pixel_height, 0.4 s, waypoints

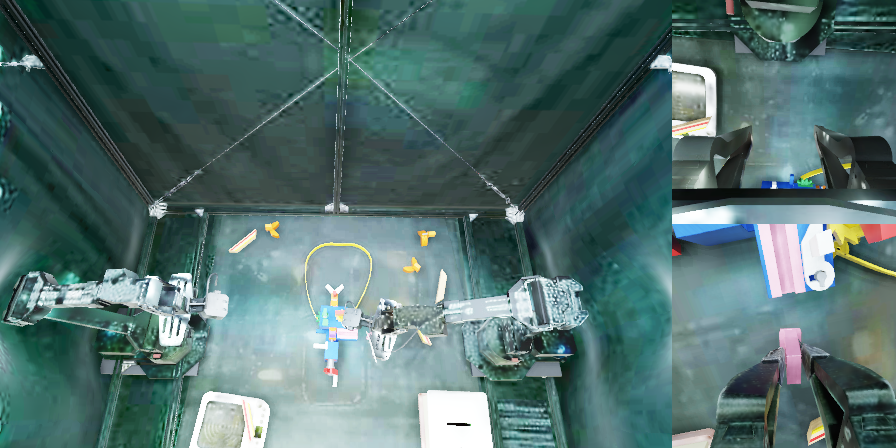R 131 1144 229, -19 98 3, 20 1 98, 9. L -315 954 229, 9 100 1, -1 -1 100, 51. Camera 1231, 2 90 44, 100 -2 0

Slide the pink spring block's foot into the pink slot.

R371335076500503502491 L191318276500500500501
